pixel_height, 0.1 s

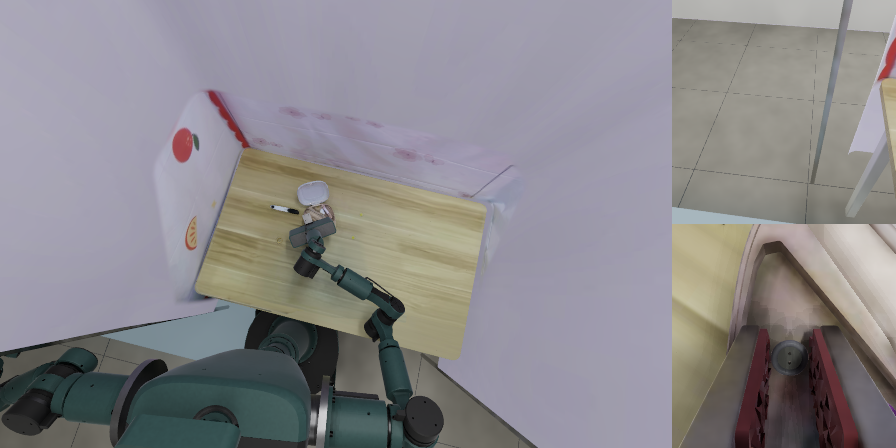R -101 1133 225, -16 90 41, 94 1 35, 11. L -674 825 127, 9 38 92, 100 -1 -9, 86. Camera 1177, 0 98 20, 100 0 0

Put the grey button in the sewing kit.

R310224044500500500515 L087238351
